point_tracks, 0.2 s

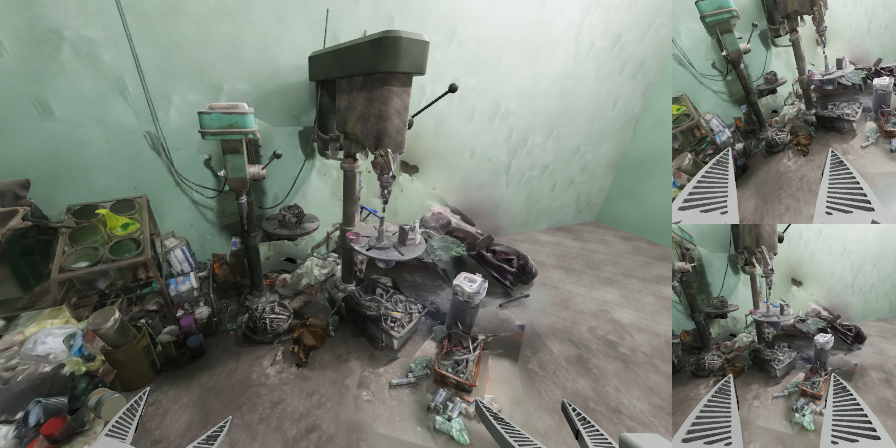R 280 275 404, 1 -6 100, 100 2 0, 119. L -226 281 404, 3 -5 100, 95 32 -1, 119. Base. Camera 546, 1 -91 -42
0: (602.4, 493.4, 0.284)
1: (477.1, 407.7, 0.404)
2: (570.7, 409.8, 0.404)
10: (117.3, 496.9, 0.284)
11: (228.4, 427.6, 0.403)
12: (141.0, 396.9, 0.405)
base: (0.000, 0.000, 0.000)

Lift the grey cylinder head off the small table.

0: (602.4, 493.3, 0.284)
1: (477.1, 407.7, 0.404)
2: (570.7, 409.8, 0.404)
10: (117.3, 496.8, 0.284)
11: (228.4, 427.5, 0.403)
12: (141.0, 397.0, 0.405)
base: (0.009, 0.003, -0.013)
